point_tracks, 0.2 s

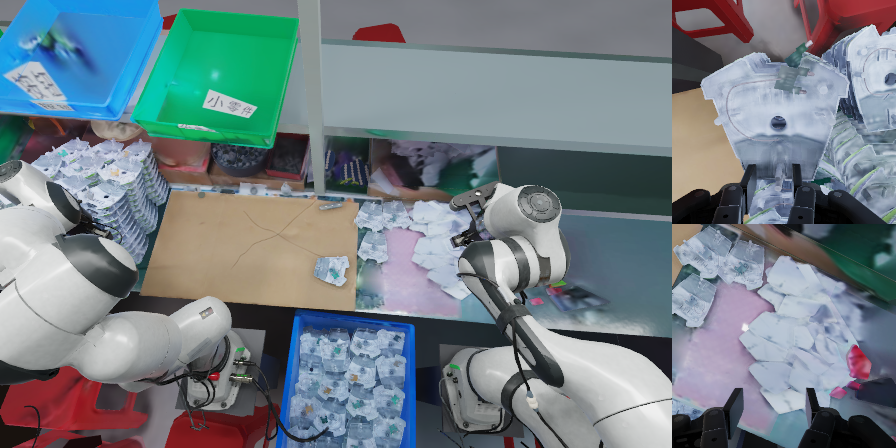R 349 37 931, 3 20 98, 94 -35 4, 56. L -686 53 1037, -1 47 88, -95 -27 13, 34. Camera 1155, 0 -40 -91
0: (485.6, 229.9, 0.813)
1: (454.7, 243.2, 0.929)
2: (481.2, 233.1, 0.932)
10: (77.5, 222.9, 0.931)
11: (95.7, 239.5, 1.041)
12: (111.6, 244.5, 1.034)

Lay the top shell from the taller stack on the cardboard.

0: (442.6, 231.0, 0.866)
1: (421.5, 250.4, 0.974)
2: (438.9, 238.1, 0.985)
10: (79.4, 223.5, 0.940)
11: (98.5, 240.3, 1.049)
12: (110.9, 243.8, 1.044)
